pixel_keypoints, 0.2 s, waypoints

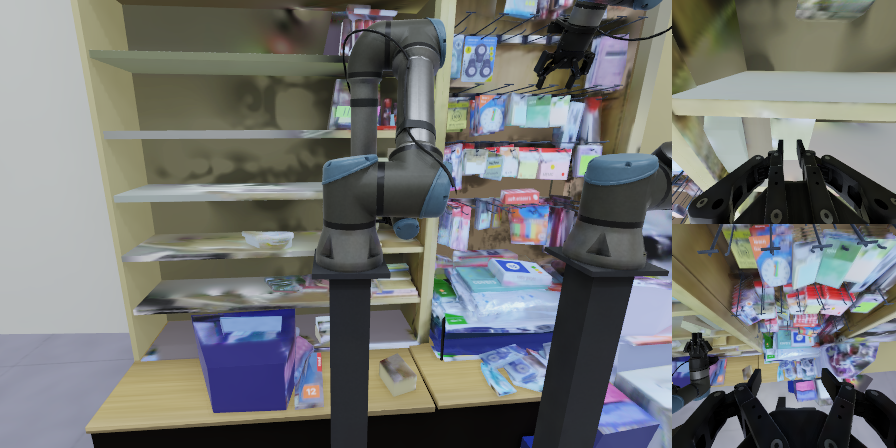R 663 -414 1029, -1 72 69, 100 0 2, 88. L 200 -168 1265, -6 -58 81, -100 3 -5, 23. Camera 887, 0 -97 -25

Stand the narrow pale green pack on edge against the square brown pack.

L558457509545434509558432509
